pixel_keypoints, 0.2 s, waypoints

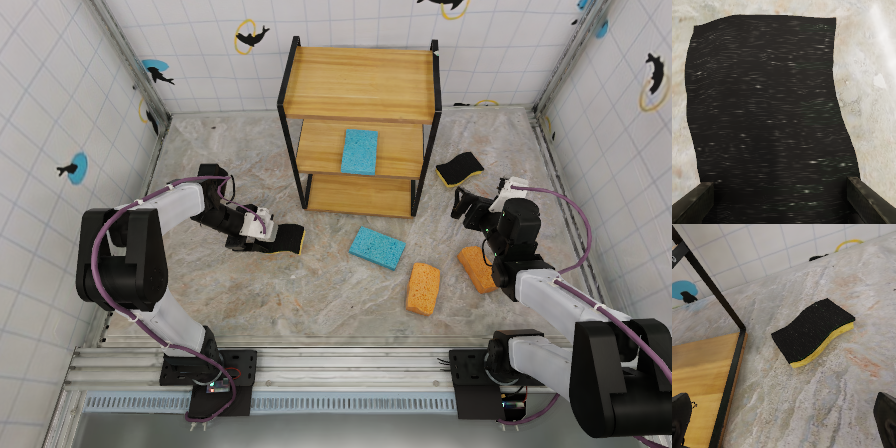R 320 -63 836, -4 -64 77, 96 20 21, 96. L -163 36 897, 63 36 69, -19 93 -32, 58. Camera 845, -4 -49 -87

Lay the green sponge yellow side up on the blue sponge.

R658513467609452460647479490 L392492464438518474441495450
